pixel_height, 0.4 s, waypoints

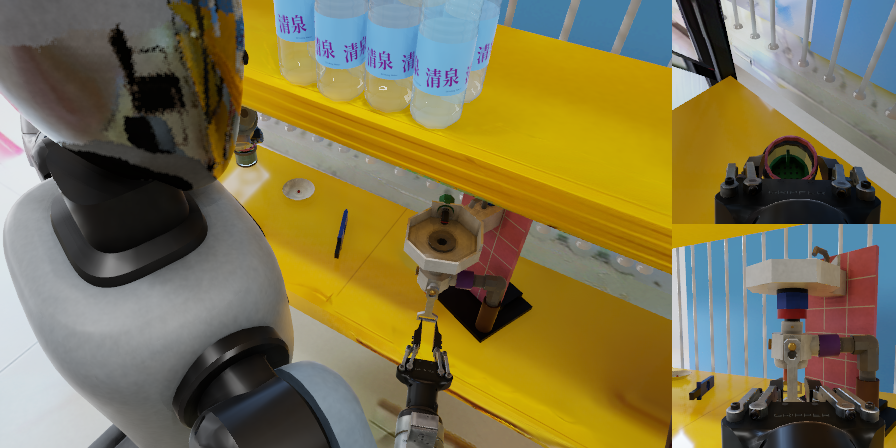R 168 803 532, 20 0 98, 98 0 -20, 24. L -249 856 1153, -10 72 68, 99 0 15, 59. Camera 924, 0 71 70, 100 0 0

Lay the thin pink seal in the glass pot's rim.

R429325122500500500501 L244145060500500500496
